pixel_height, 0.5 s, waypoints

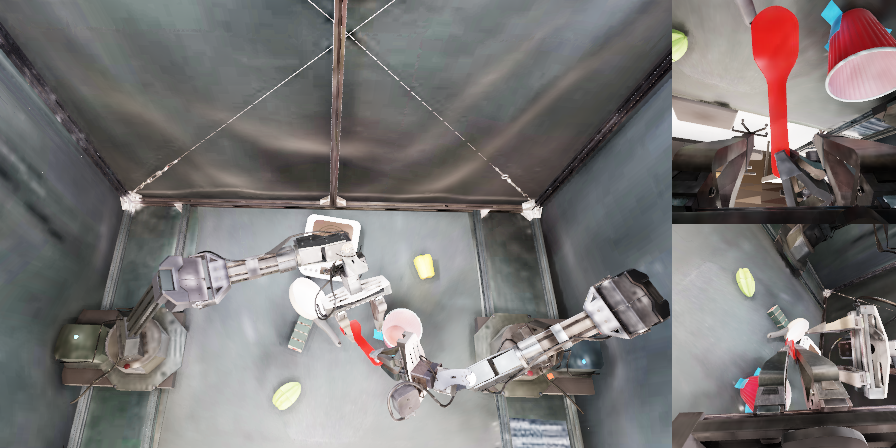R 110 1032 167, -79 55 28, -26 -71 66, 1. L 89 1033 220, 24 75 -62, 92 4 40, 56. Camera 1233, 2 90 42, 100 -2 0

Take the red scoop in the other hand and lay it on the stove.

R376355202500501500499 L363335188502493497501
